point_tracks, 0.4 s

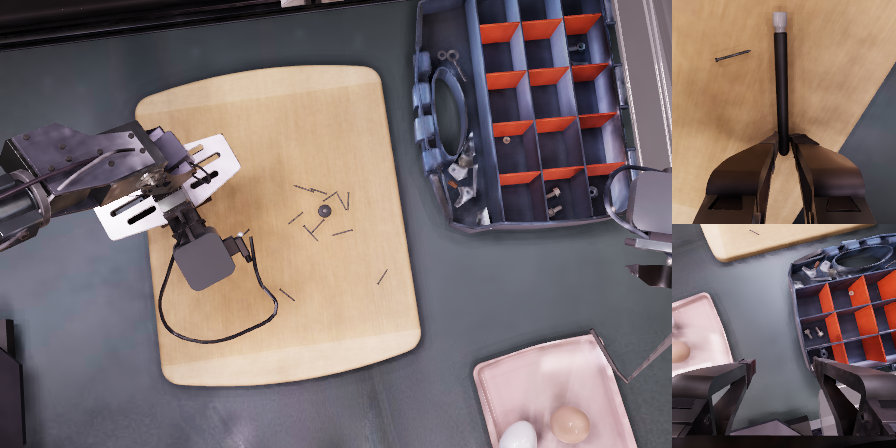R 291 13 744, -41 9 91, 12 -98 15, 54. L -170 -26 871, -1 15 99, -87 50 -8, 7. Camera 888, 0 -16 -99
0: (748.5, 227.2, 0.635)
1: (635.3, 275.5, 0.739)
2: (639.9, 200.5, 0.750)
10: (163.0, 179.3, 0.753)
11: (175.2, 206.8, 0.870)
12: (196.5, 194.9, 0.873)

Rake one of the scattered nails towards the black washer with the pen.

0: (748.3, 227.3, 0.635)
1: (635.2, 275.5, 0.739)
2: (639.9, 200.6, 0.750)
10: (167.3, 174.5, 0.754)
11: (181.9, 200.8, 0.872)
12: (197.4, 192.1, 0.873)
